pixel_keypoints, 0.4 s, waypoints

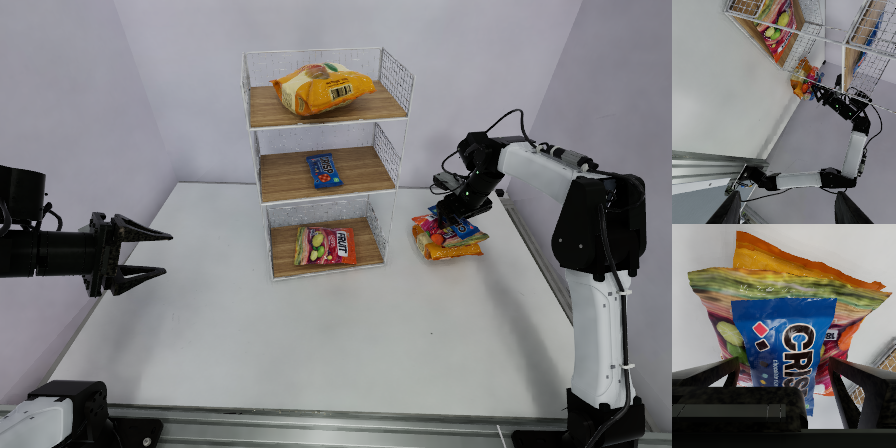R 303 -9 855, -13 56 82, -88 31 -35, 79. L -270 46 510, 70 7 71, 27 -95 -18, 54. Camera 668, 1 -75 -66

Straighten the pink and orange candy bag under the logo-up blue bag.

R639448497633483499601502497 L226544500330509499322579501
